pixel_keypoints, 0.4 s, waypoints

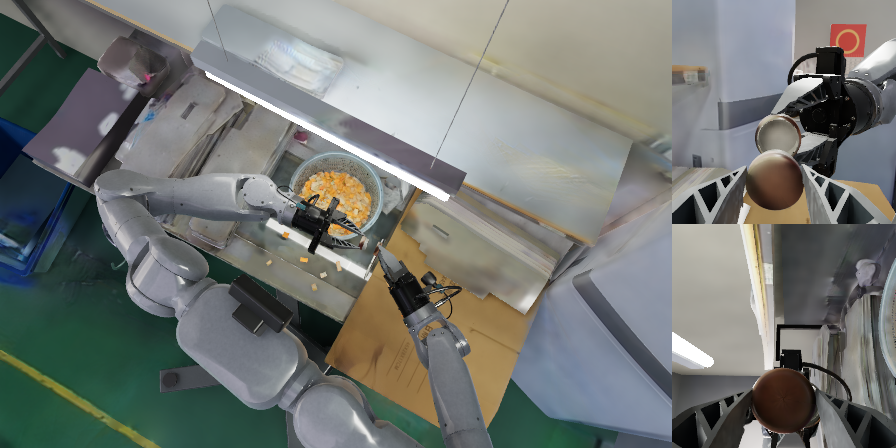R 102 63 1106, -51 -82 26, -1 31 95, 33. L 51 40 1125, 91 39 -11, -41 87 -28, 30. Camera 1373, 1 -30 -95

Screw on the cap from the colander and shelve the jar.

R574609500545540515545543486 L476497501521533504524522497
